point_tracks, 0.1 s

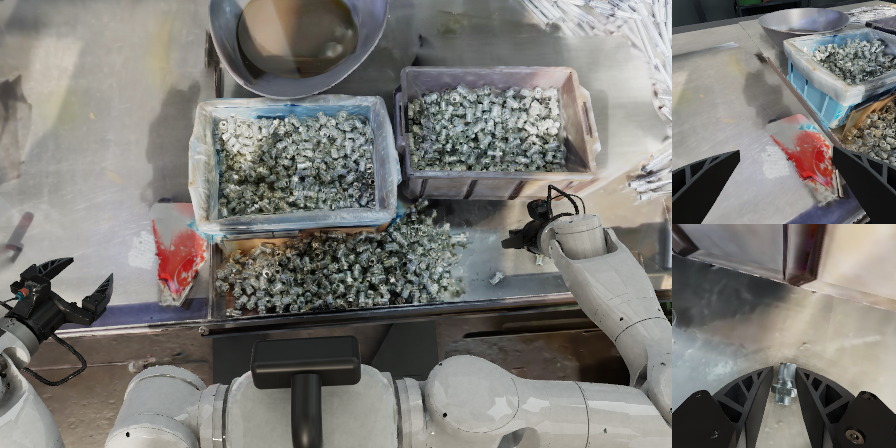R 412 27 1202, -10 -6 99, 97 -24 8, 20. L -445 85 966, 29 -54 79, 93 36 -10, 90. Camera 1169, -1 -32 -95
0: (546.3, 241.3, 1.083)
1: (511.9, 238.4, 1.201)
2: (528.7, 234.2, 1.204)
10: (39.7, 316.4, 0.871)
11: (115.5, 282.6, 0.961)
12: (61.6, 260.3, 0.972)

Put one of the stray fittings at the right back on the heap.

0: (546.3, 241.1, 1.081)
1: (516.0, 237.6, 1.199)
2: (524.5, 235.5, 1.201)
